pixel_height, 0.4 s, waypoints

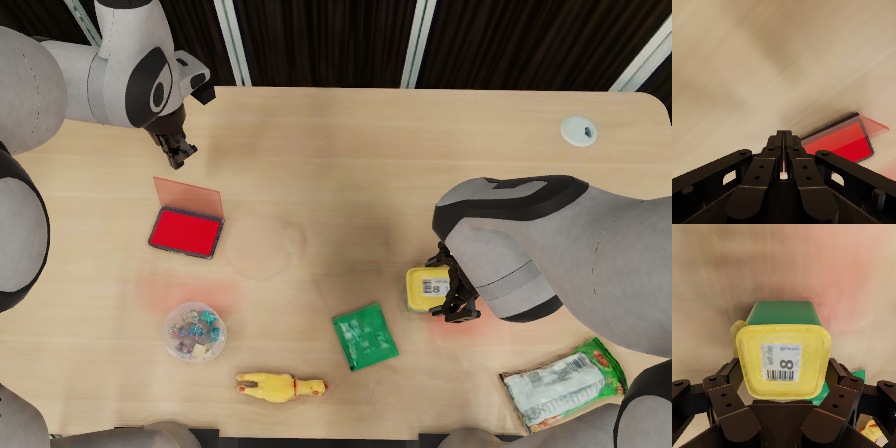R 174 843 219, -42 91 0, 1 0 -100, 72. L -287 802 446, -8 98 -16, 75 -5 -65, 1. Camera 900, 0 93 37, 100 0 0

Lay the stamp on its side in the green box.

R434287057500500500513 L176159098500500500499
